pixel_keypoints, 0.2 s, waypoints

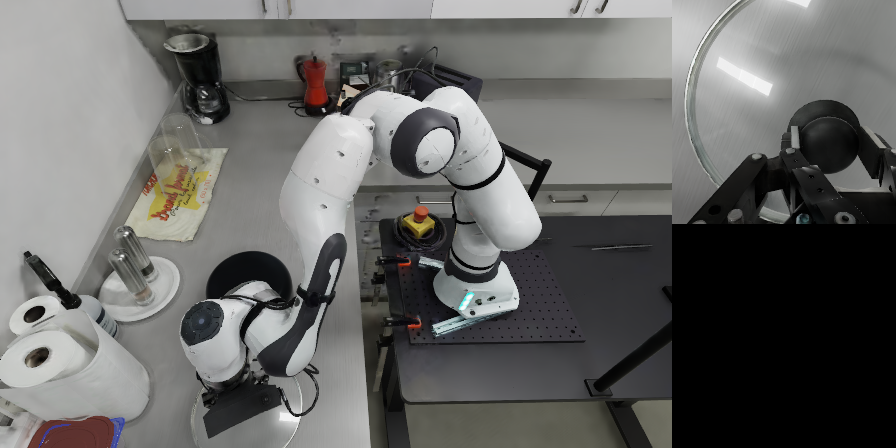R -199 384 849, 3 69 72, -91 32 -27, 46. Camera 1000, 0 -68 -73

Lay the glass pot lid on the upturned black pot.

R396659479413696476401704489
